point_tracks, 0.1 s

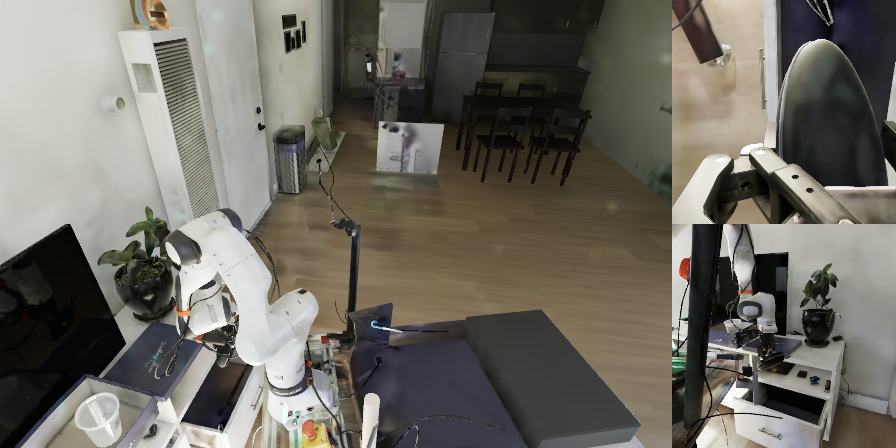R -460 511 1509, 2 85 52, -98 -9 19, 70. Camera 1743, 0 -85 -52
0: (218.6, 327.5, 1.447)
1: (234.3, 349.9, 1.501)
2: (214.1, 346.5, 1.518)

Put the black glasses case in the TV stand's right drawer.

0: (222.7, 345.4, 1.503)
1: (232.0, 365.6, 1.561)
2: (221.1, 363.5, 1.569)
